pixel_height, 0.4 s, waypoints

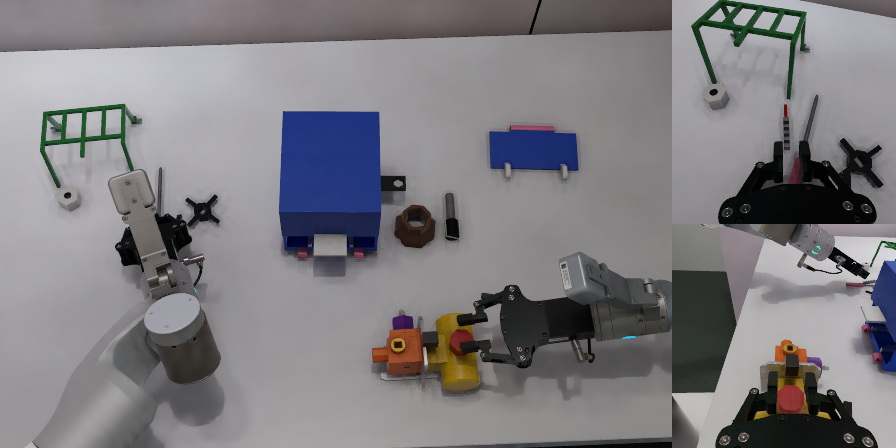R 150 940 335, -96 26 -5, -6 0 100, 24. L -240 1000 506, -32 50 81, 93 -1 37, 15. Camera 1039, 0 89 45, 100 0 0

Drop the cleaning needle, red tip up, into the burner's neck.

R469333098500500500501 L145219034500500500499
